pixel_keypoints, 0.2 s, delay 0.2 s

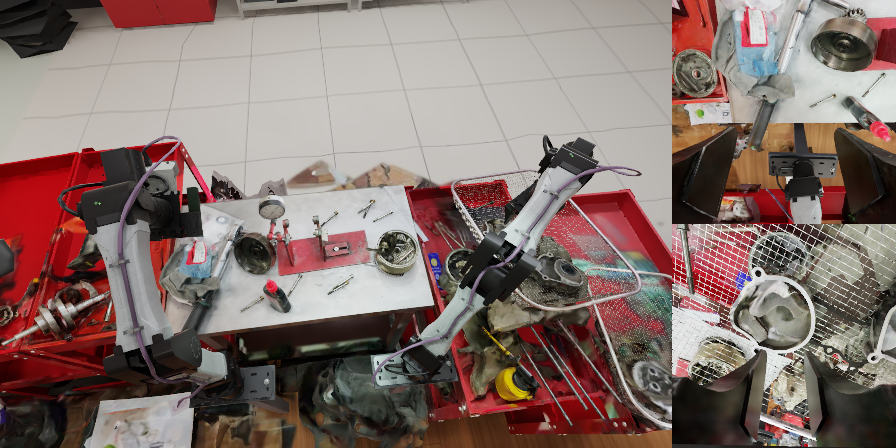R 448 2 881, 15 37 92, 58 72 -38, 33. L -345 19 774, -4 5 100, 100 -9 4, 87. Camera 974, -3 -51 -86

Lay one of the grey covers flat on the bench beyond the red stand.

R711496470685512475707537468 L318511500
